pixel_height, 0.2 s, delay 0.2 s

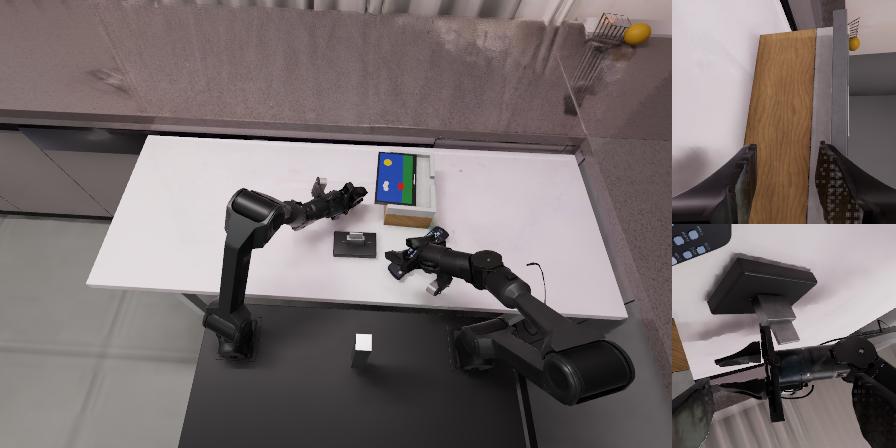R 159 810 372, -68 57 46, -72 -39 -57, 79. L 72 879 583, 80 28 54, 30 -95 6, 34. Camera 947, 0 88 48, 100 0 0

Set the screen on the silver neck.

R400250137500500500501 L367184099508499489499
